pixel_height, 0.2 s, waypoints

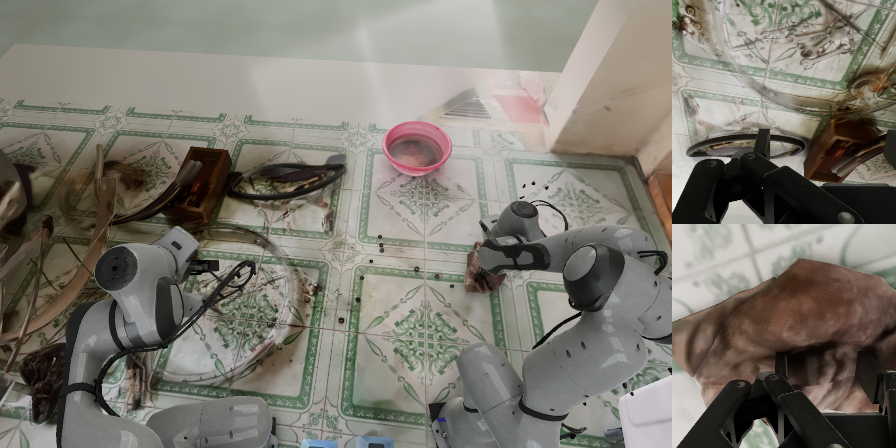R 478 1203 631, -1 100 2, -42 2 -91, 58. L -367 849 449, -2 88 47, -100 1 -7, 88. Camera 1241, -2 83 56, 100 2 0

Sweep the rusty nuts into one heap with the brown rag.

R480293027497521500499 L194268392500500500501
